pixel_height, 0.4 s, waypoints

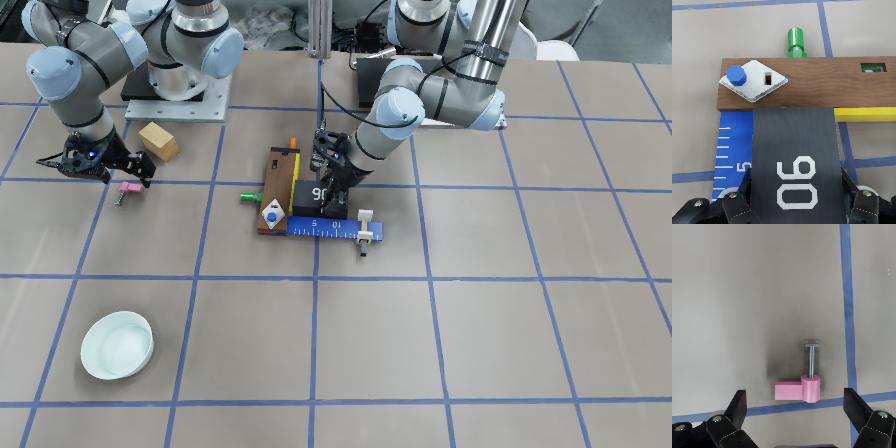R -426 769 545, 0 100 0, -100 0 8, 87. L 3 764 513, -42 91 2, 5 0 100, 71. Camera 803, 4 86 51, 100 -5 0

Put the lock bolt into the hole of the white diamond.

R127182033500505500501 L321199039500500500460
